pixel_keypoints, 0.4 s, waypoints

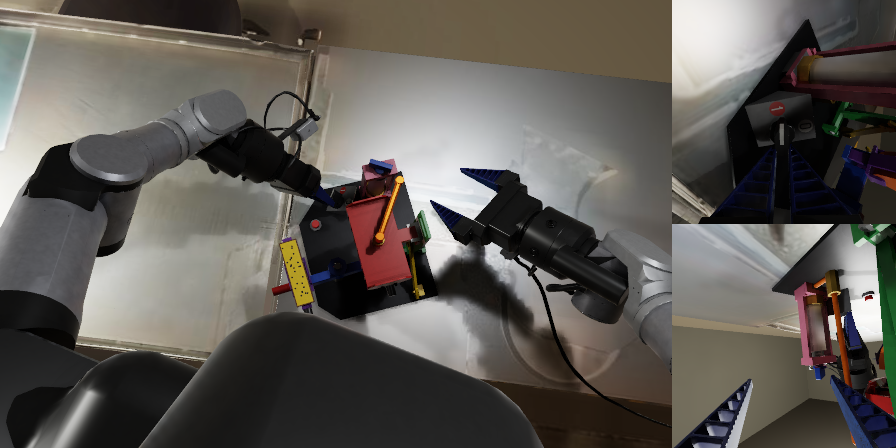R 196 -61 861, -63 -43 65, -69 69 -21, 79. L -14 -44 967, 68 36 63, 62 17 -77, 14. Camera 973, 0 -25 -97

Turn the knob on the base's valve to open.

R673491500631419499596475501 L447427498497466504489467493
